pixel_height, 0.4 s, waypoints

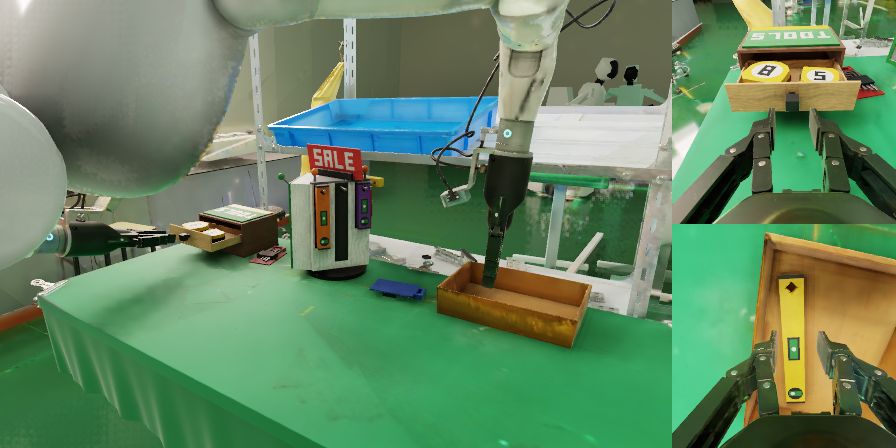R 290 343 804, -7 100 2, 40 1 92, 38. L -408 339 1045, 57 24 79, 81 1 -58, 33. Camera 422, 0 28 96, 100 0 0

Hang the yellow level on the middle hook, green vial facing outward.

R504283073489494487501 L166237084500500500501
